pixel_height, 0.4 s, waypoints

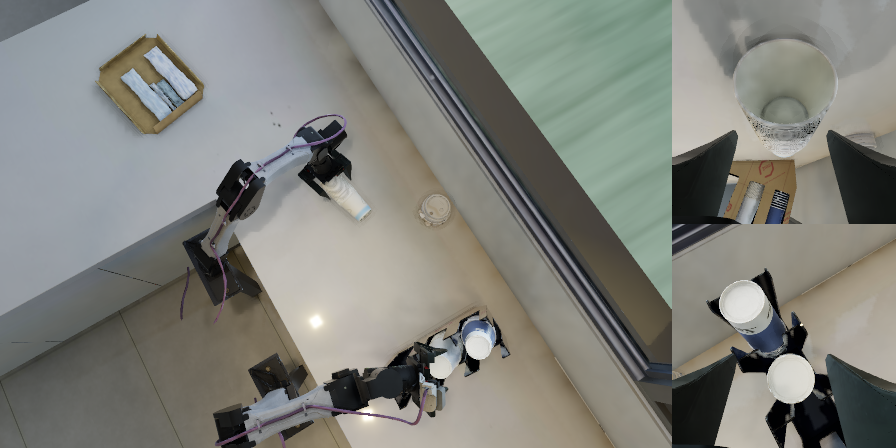R 252 1118 -84, 98 17 6, 2 24 -97, 86. L 7 1374 446, 23 96 -15, 72 -6 70, 87. Camera 1438, 0 97 23, 100 0 0

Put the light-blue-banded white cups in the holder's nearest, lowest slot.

R444370320500500500501 L342193022500501500500
